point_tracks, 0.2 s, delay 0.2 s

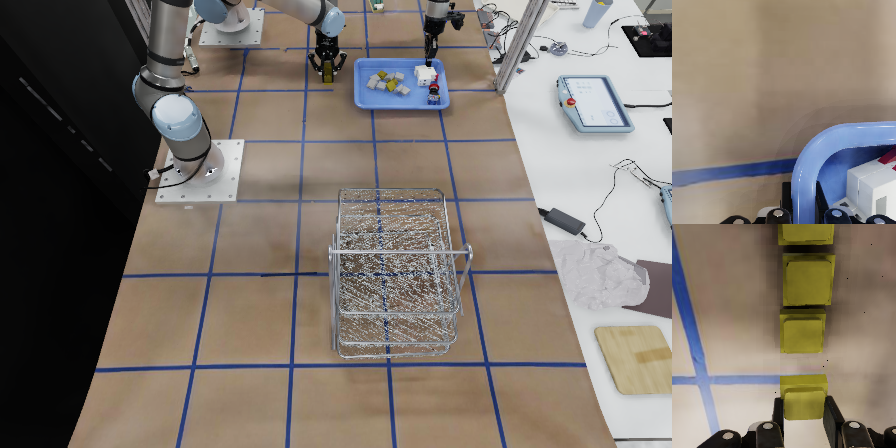R -29 -524 1377, 1 77 64, 100 -1 0, 30. L 350 -613 1455, 0 70 71, -2 71 -70, 16. Camera 988, -1 -49 -87
0: (327.2, 42.8, 1.301)
1: (321.0, 78.6, 1.377)
2: (334.9, 78.5, 1.377)
10: (433.7, 29.3, 1.369)
11: (428.6, 64.9, 1.442)
12: (427.2, 61.0, 1.467)

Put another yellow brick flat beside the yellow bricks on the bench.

0: (327.5, 48.9, 1.321)
1: (323.2, 83.9, 1.397)
2: (333.4, 83.7, 1.397)
10: (433.7, 29.4, 1.369)
11: (428.3, 64.1, 1.448)
12: (427.5, 61.8, 1.462)
